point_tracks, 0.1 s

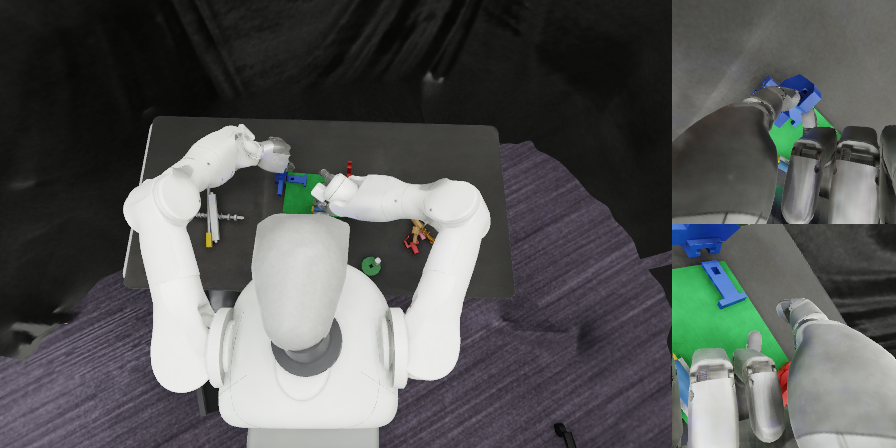R -45 -138 1259, -60 -57 56, -12 -63 -77, 34, tips -40 -78 198, -37 -118 196, -17 -77 100, 3 -78 93, 23 -84 83. L -171 -192 1259, 3 -21 98, 100 7 -2, 10, tips -40 85 193, -40 103 193, -20 75 101, 1 77 96, 18 80 85. Camera 1240, 1 -30 -95
0: (345.4, 200.3, 1.192)
1: (322.9, 185.7, 1.280)
2: (320.4, 173.3, 1.239)
3: (-0.040, -0.078, 0.198)
4: (-0.037, -0.118, 0.196)
5: (-0.017, -0.077, 0.100)
6: (0.003, -0.078, 0.093)
7: (0.023, -0.084, 0.083)
10: (273.9, 164.9, 1.141)
11: (285.8, 162.4, 1.258)
12: (276.1, 161.8, 1.259)
13: (-0.040, 0.085, 0.193)
14: (-0.040, 0.103, 0.193)
15: (-0.020, 0.075, 0.101)
16: (0.001, 0.077, 0.096)
17: (0.018, 0.080, 0.085)

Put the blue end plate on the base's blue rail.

0: (345.2, 200.4, 1.193)
1: (322.9, 186.2, 1.282)
2: (320.3, 173.2, 1.240)
3: (-0.040, -0.078, 0.197)
4: (-0.037, -0.117, 0.196)
10: (273.4, 165.1, 1.145)
11: (283.6, 162.5, 1.262)
12: (277.2, 162.1, 1.262)
14: (-0.039, 0.103, 0.193)
